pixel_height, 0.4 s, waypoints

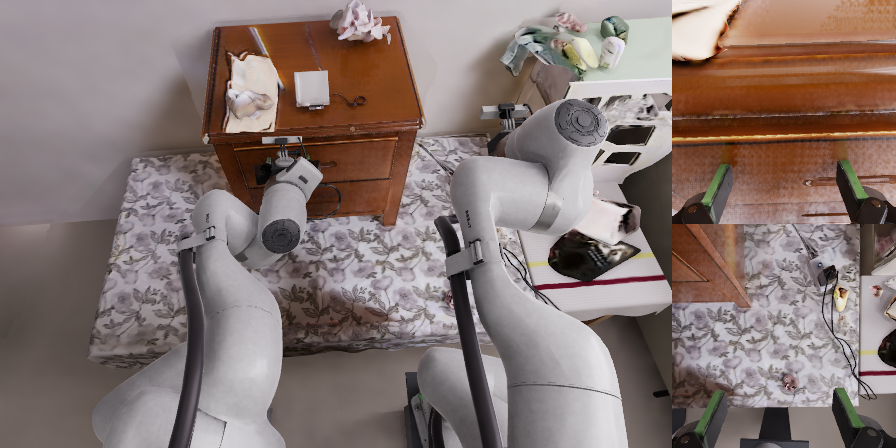R 299 704 489, -2 93 38, 100 -1 8, 90. L -127 802 628, -7 47 88, 100 0 8, 91. Camera 1187, -1 87 48, 100 1 0

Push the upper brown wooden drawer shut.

R482182483500500501501 L286154387503500501501
